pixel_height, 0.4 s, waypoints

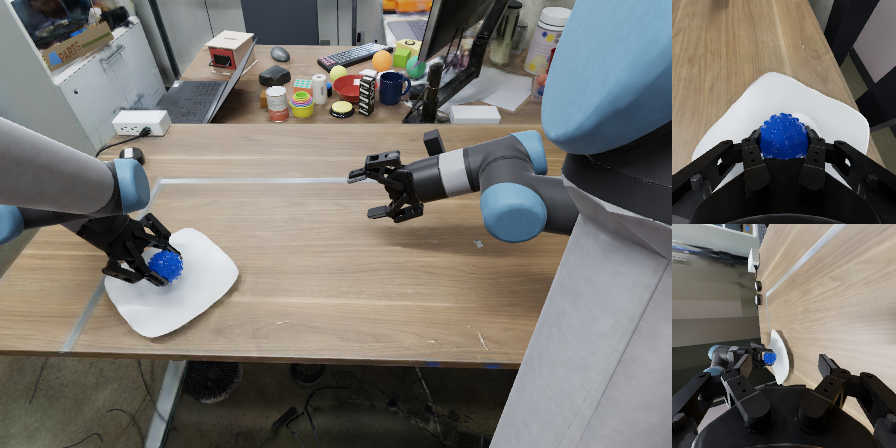R 38 479 526, -88 44 17, 43 90 -8, 85. L -334 575 439, 60 79 -12, -19 0 -98, 47. Camera 626, -1 72 69, 100 2 0

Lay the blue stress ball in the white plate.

R361197147500500501501 L168271043499500500460
